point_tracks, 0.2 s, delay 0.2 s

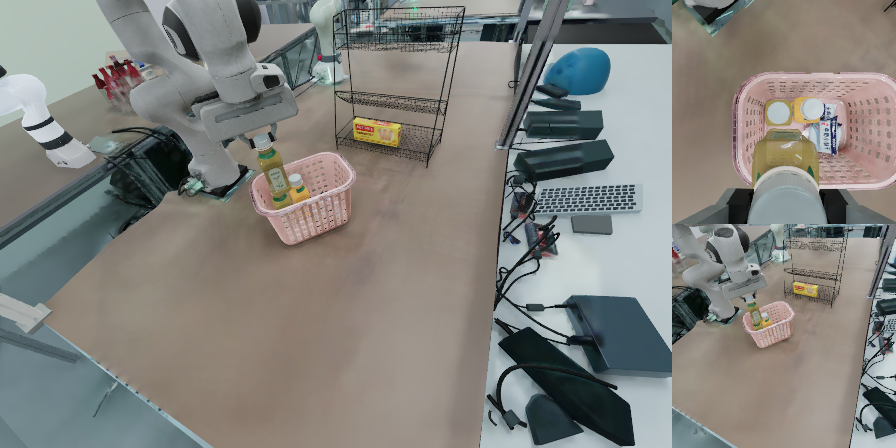R -173 -196 622, 13 62 77, 91 -38 15, 37. Camera 655, -12 -65 -75
0: (240.5, 87.4, 0.529)
1: (249.8, 144.0, 0.617)
2: (273.3, 135.8, 0.626)

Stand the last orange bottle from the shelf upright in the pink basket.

0: (238.8, 86.0, 0.523)
1: (249.6, 143.6, 0.609)
2: (269.2, 137.2, 0.617)
